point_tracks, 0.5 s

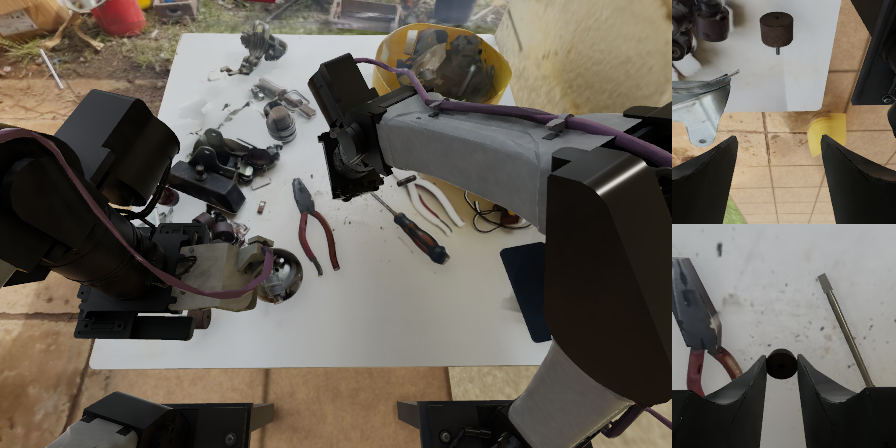R 17 -57 595, -15 3 99, 97 -18 15, 23. L -220 81 397, -1 44 90, 0 90 -44, 63. Camera 559, 0 -43 -90
0: (361.1, 180.0, 0.477)
1: (333.9, 192.7, 0.592)
2: (357.8, 188.6, 0.599)
10: (74.6, 258.3, 0.289)
11: (135.7, 332.2, 0.379)
12: (153.4, 260.5, 0.416)

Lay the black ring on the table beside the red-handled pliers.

0: (359.7, 187.8, 0.494)
1: (342.4, 200.8, 0.612)
2: (353.3, 198.9, 0.614)
10: (75.0, 258.2, 0.290)
11: (136.0, 331.9, 0.379)
12: (153.5, 260.8, 0.416)
